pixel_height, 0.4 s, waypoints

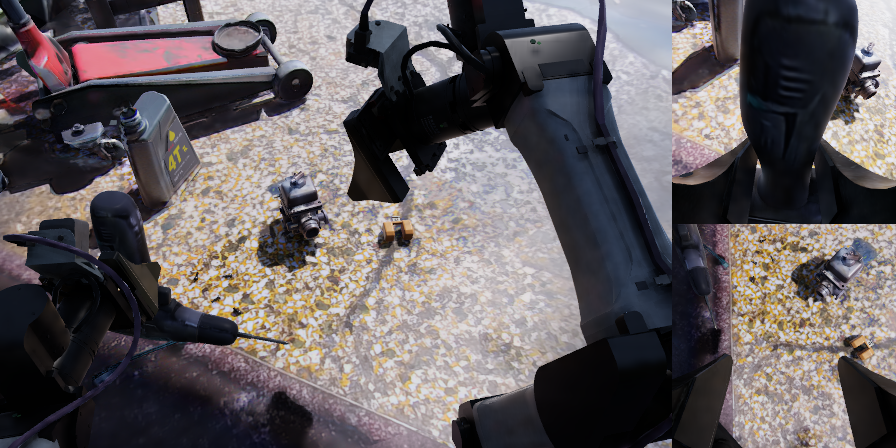R 43 438 447, -72 62 32, 45 6 89, 87. L -256 567 390, 10 14 99, 97 -21 -7, 44. Camera 750, 0 77 63, 100 0 0

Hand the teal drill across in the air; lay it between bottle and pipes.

R383163301501510492501 L082258180503450495456
